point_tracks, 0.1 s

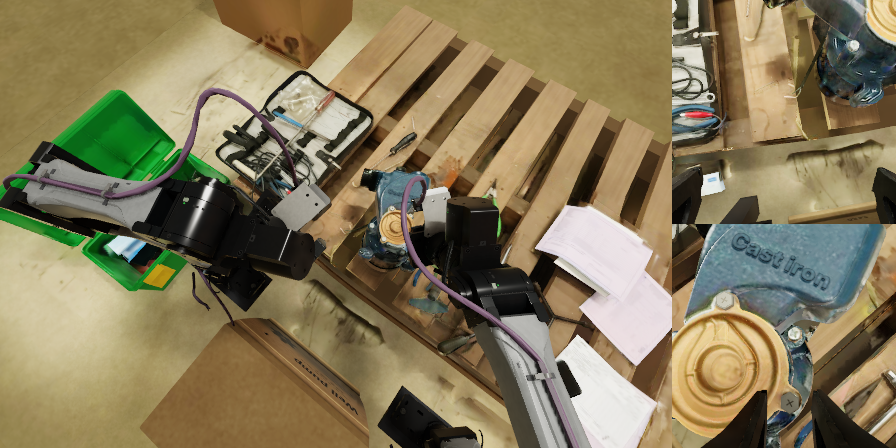R 169 14 587, -11 -29 95, 98 -19 6, 23. L -60 5 534, 40 -12 91, 68 70 -21, 89. Camera 768, 0 -32 -95
0: (448.4, 253.8, 0.473)
1: (409.5, 233.0, 0.586)
2: (429.9, 229.0, 0.588)
10: (261.9, 237.1, 0.425)
11: (323.2, 248.3, 0.523)
12: (284.3, 206.4, 0.546)

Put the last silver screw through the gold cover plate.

0: (455.4, 251.4, 0.443)
1: (412.5, 229.1, 0.555)
2: (434.3, 224.7, 0.558)
10: (262.0, 237.0, 0.425)
11: (323.5, 248.4, 0.522)
12: (284.3, 206.3, 0.546)
